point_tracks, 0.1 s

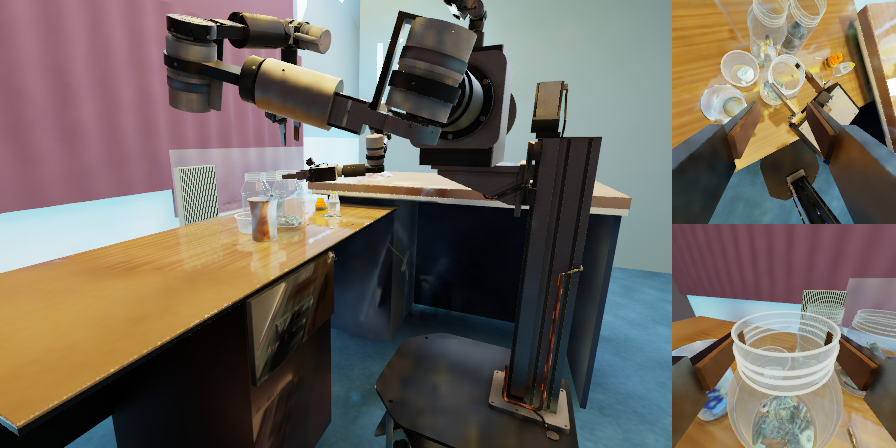R -159 -161 1170, -99 7 9, 7 -23 97, 70. L -139 -257 1056, -8 74 67, 71 -43 56, 41. Camera 290, 0 -97 -23
0: (324.2, 172.9, 1.159)
1: (285.8, 177.1, 1.126)
2: (291.2, 174.5, 1.213)
10: (289.8, 100.0, 0.976)
11: (297.9, 135.9, 1.074)
12: (282.0, 141.8, 1.039)

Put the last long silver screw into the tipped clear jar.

0: (324.1, 173.8, 1.159)
1: (287.1, 177.4, 1.145)
2: (290.0, 176.0, 1.193)
10: (289.8, 100.1, 0.977)
11: (298.0, 136.0, 1.074)
12: (282.0, 141.9, 1.040)
